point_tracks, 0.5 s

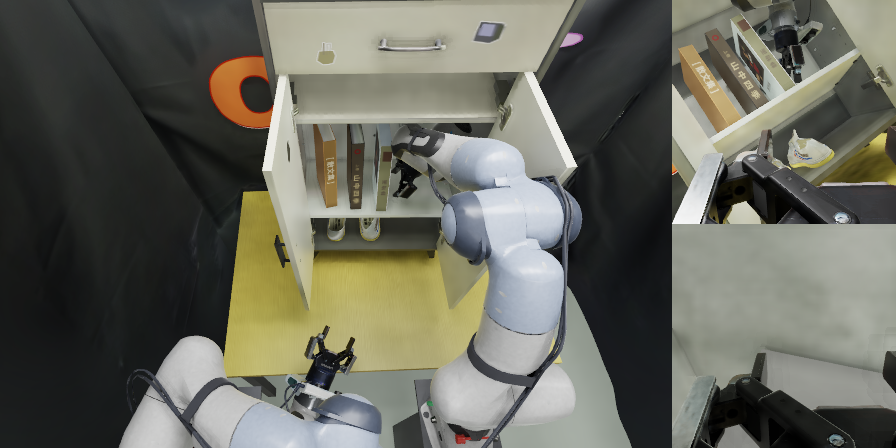R 196 -133 1251, -38 38 85, 0 91 -41, 88. L 15 316 1089, 43 -88 19, 83 47 31, 86. Camera 1343, -2 -53 -85
0: (413.7, 166.4, 1.150)
1: (393.0, 170.9, 1.273)
2: (395.0, 198.7, 1.229)
10: (323.2, 370.8, 1.066)
11: (355.7, 338.4, 1.105)
12: (325.9, 324.8, 1.072)

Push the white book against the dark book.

0: (412.6, 165.5, 1.146)
1: (392.5, 171.3, 1.270)
2: (394.8, 198.5, 1.224)
10: (323.2, 370.9, 1.066)
11: (355.6, 338.4, 1.105)
12: (325.9, 324.8, 1.072)
